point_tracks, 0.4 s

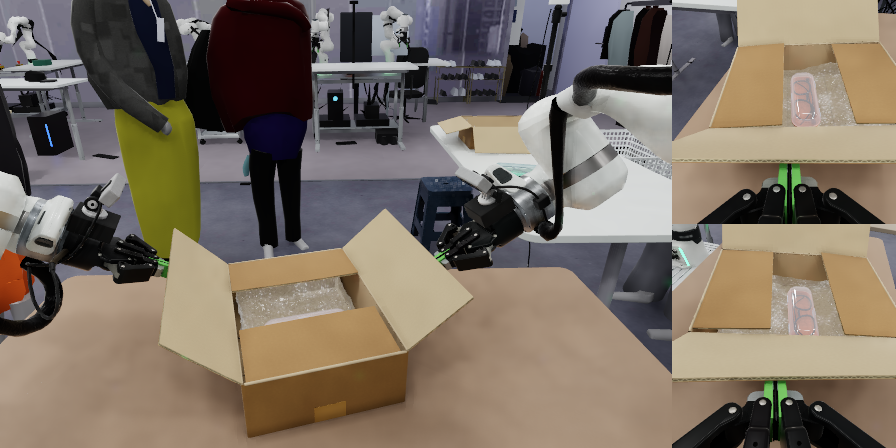R 168 76 780, -83 56 -2, -28 -39 88, 1. L -276 80 754, 84 35 42, 27 40 -88, 0. Camera 554, -1 -91 -41
0: (489.8, 229.1, 0.782)
1: (435.5, 270.5, 0.771)
2: (430.0, 264.9, 0.789)
10: (95.7, 248.0, 0.704)
11: (171.3, 274.6, 0.745)
12: (171.9, 268.7, 0.763)

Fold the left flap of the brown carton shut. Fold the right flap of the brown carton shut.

0: (462.2, 209.3, 0.749)
1: (406.8, 255.3, 0.742)
2: (401.9, 249.9, 0.760)
10: (137.5, 218.3, 0.704)
11: (208.5, 250.9, 0.747)
12: (208.2, 245.6, 0.765)
